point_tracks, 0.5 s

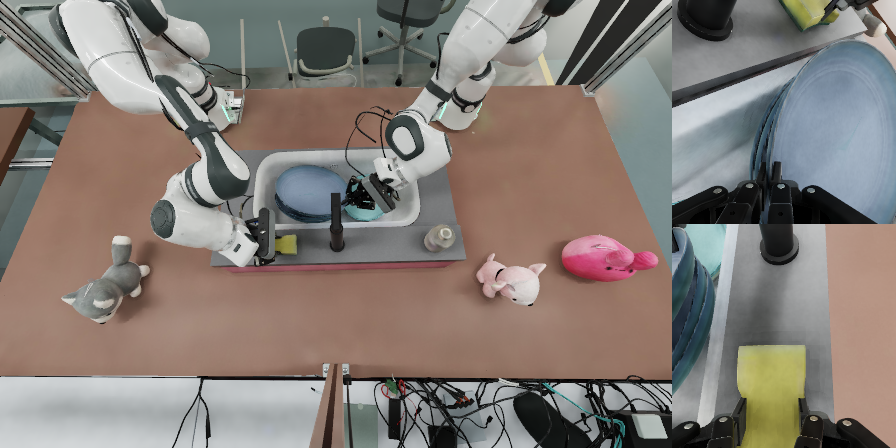R -173 66 788, 43 22 88, 6 96 -28, 43. L 31 -71 867, -73 37 57, -62 -71 -33, 8. Camera 937, -2 -34 -94
0: (250.2, 238.8, 0.683)
1: (278.6, 235.5, 0.796)
2: (278.7, 256.1, 0.779)
10: (374.9, 186.5, 0.799)
11: (342.9, 199.7, 0.863)
12: (347.9, 205.8, 0.872)

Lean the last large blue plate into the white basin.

0: (250.1, 239.2, 0.683)
1: (278.5, 230.7, 0.801)
2: (278.6, 262.0, 0.775)
10: (374.5, 184.7, 0.801)
11: (341.0, 195.8, 0.862)
12: (349.1, 205.9, 0.877)
